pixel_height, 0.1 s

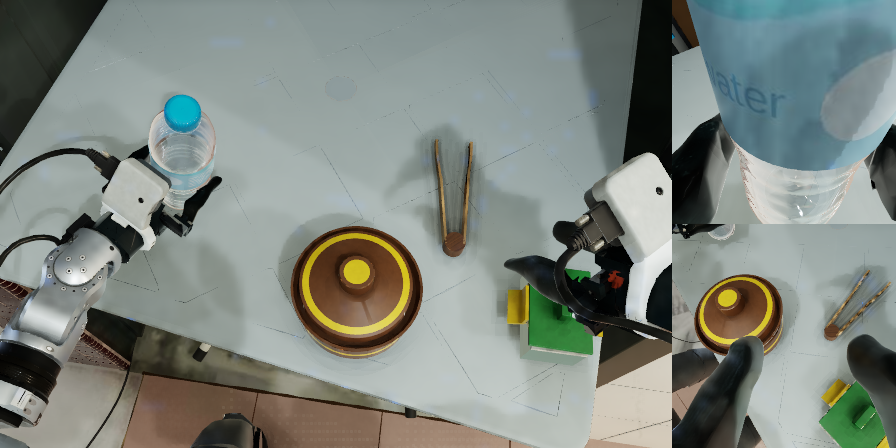R 169 443 190, -50 64 59, 81 11 57, 44. L -171 578 353, 48 22 85, 80 29 -53, 62. Camera 681, 0 90 44, 100 0 0

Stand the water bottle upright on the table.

R588272243504501500501 L163172099491498488459
